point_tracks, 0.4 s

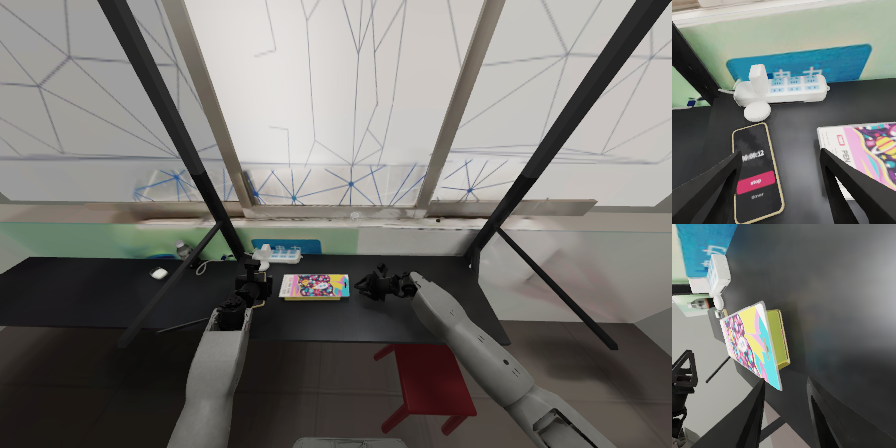R 94 259 755, -77 28 57, 55 75 38, 37. L -280 201 702, -4 -18 98, 99 11 6, 70. Base. Camera 746, 0 -77 -64
0: (387.0, 285.9, 0.686)
1: (355.8, 284.1, 0.745)
2: (362.9, 292.8, 0.766)
10: (247.2, 295.6, 0.584)
11: (273.2, 278.8, 0.705)
12: (248.6, 276.7, 0.700)
base: (0.000, 0.000, 0.000)

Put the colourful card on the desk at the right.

0: (374.7, 286.2, 0.701)
1: (344.8, 284.8, 0.758)
2: (352.1, 293.3, 0.779)
10: (247.2, 295.5, 0.584)
11: (273.2, 278.8, 0.705)
12: (248.6, 276.7, 0.700)
